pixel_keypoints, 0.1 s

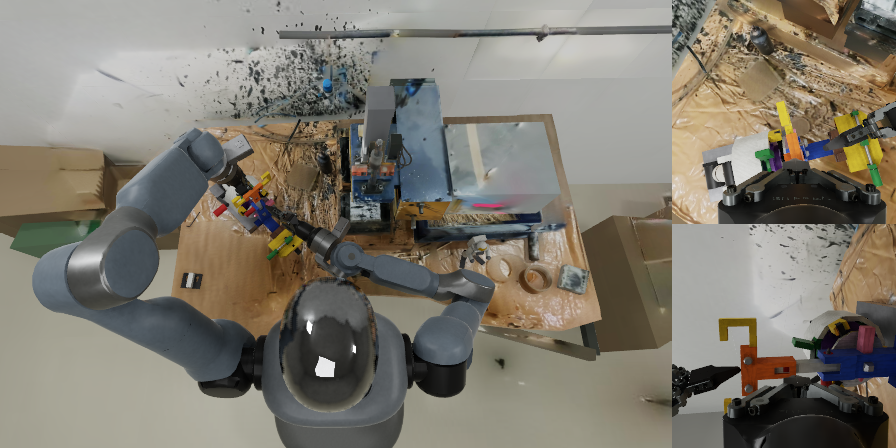R -202 -49 1122, -81 -49 33, 12 42 90, 0. L -239 -100 1067, 14 15 98, 51 83 -20, 0. Camera 1283, -1 -36 -93

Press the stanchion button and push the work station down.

R463505500 L399431504417452504414444504
